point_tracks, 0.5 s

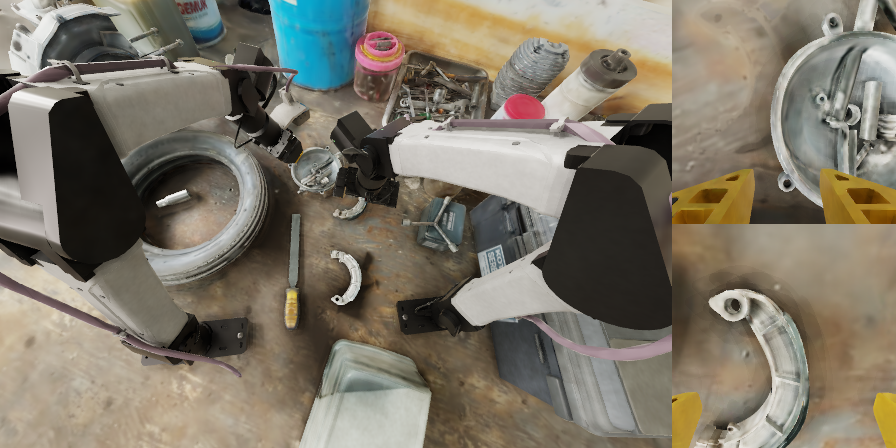R 72 -74 557, 2 14 99, 98 19 -4, 94. L -118 -186 558, 30 11 95, 75 58 -31, 34. Camera 542, 5 -35 -94
0: (370.5, 179.1, 0.439)
1: (342.2, 191.0, 0.560)
2: (386.0, 199.2, 0.555)
10: (260.5, 126.2, 0.444)
11: (297.3, 156.3, 0.550)
12: (282.9, 146.2, 0.566)

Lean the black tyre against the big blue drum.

0: (357.0, 165.8, 0.406)
1: (326.0, 181.4, 0.523)
2: (372.6, 188.7, 0.527)
10: (220.1, 108.2, 0.375)
11: (269.4, 142.4, 0.486)
12: (250.9, 133.7, 0.498)
